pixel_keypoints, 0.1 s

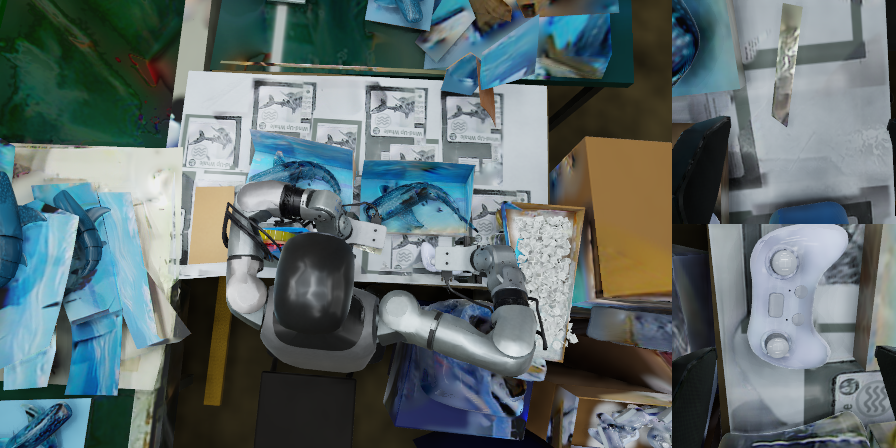R 279 83 986, -18 9 98, 7 -99 10, 67. L 44 40 993, 31 26 91, -19 96 -21, 67. Camera 1111, 0 -19 -98

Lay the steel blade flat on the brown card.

R649553498622584499623523499 L522513538525548542531510536
